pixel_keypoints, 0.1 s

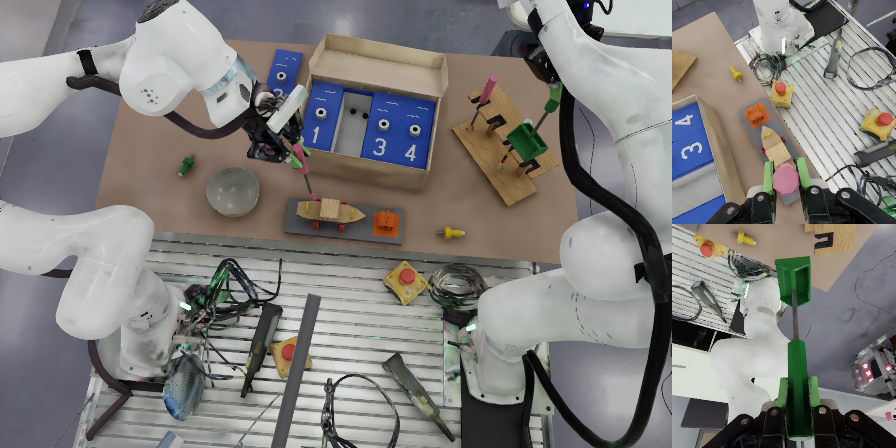R 370 -220 848, 24 72 65, 88 -44 17, 19. L -69 -126 963, 56 54 63, -49 83 -28, 19. Camera 1162, 1 -37 -93

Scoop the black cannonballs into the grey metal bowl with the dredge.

R718192515708300520718293515 L421334500461406503466393497
